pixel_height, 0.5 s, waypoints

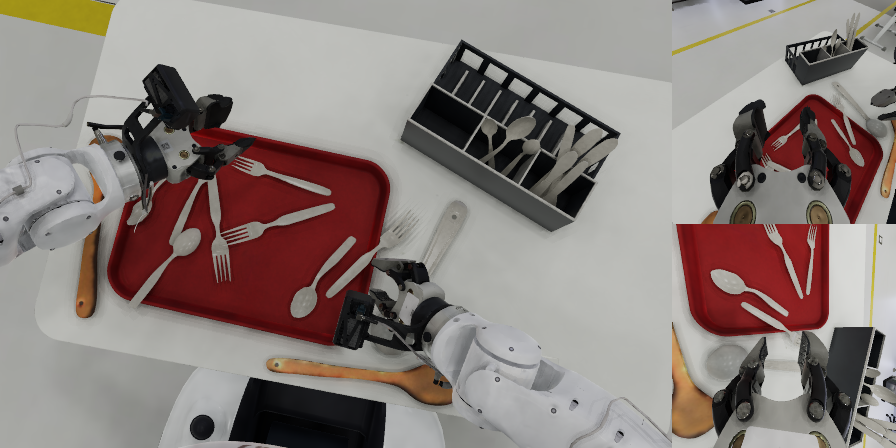R 64 901 77, -49 70 51, 24 -46 86, 44. L -133 802 267, 80 36 48, 53 -8 -84, 44. Camera 998, 0 99 17, 100 0 0

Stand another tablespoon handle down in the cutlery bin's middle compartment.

R326290077484441464501 L142121193499499501501
